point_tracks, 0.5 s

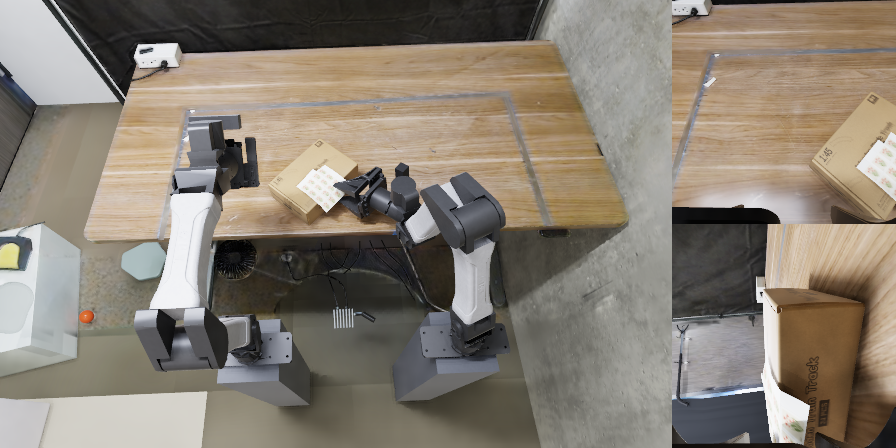R 8 -80 1037, -74 -46 48, 16 57 80, 55. L -224 -105 885, -3 -34 94, 100 -4 1, 74. Camera 952, -2 -47 -88
0: (375.5, 214.1, 0.979)
1: (336.9, 184.2, 1.007)
2: (341.4, 202.3, 1.067)
10: (223.0, 191.1, 0.772)
11: (257.0, 176.4, 0.886)
12: (214.9, 177.9, 0.884)

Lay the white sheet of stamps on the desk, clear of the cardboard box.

0: (375.7, 213.1, 0.976)
1: (338.3, 189.2, 1.022)
2: (340.1, 196.3, 1.046)
10: (223.0, 191.2, 0.772)
11: (257.0, 176.5, 0.886)
12: (214.9, 178.0, 0.884)
